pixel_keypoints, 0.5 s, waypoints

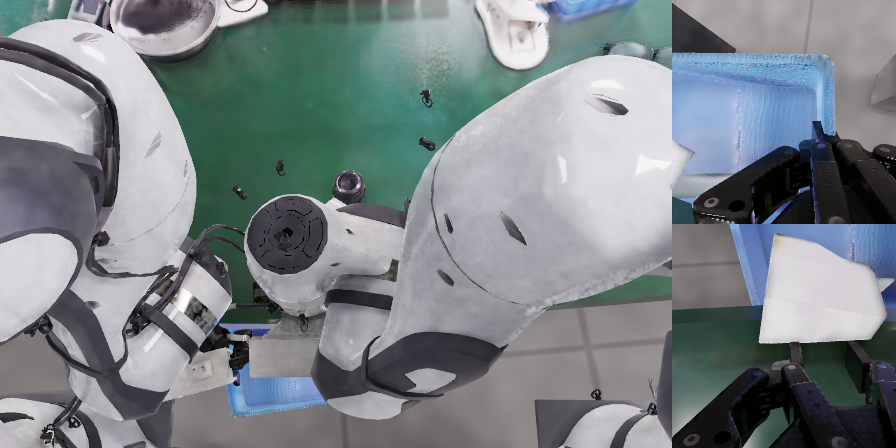R -30 104 868, 2 28 96, -100 4 1, 38. L -144 211 909, 32 60 74, -94 30 16, 3. Camera 863, -3 -34 -94

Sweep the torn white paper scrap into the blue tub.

R473620488502641490455643490 L356666500391729500403725500
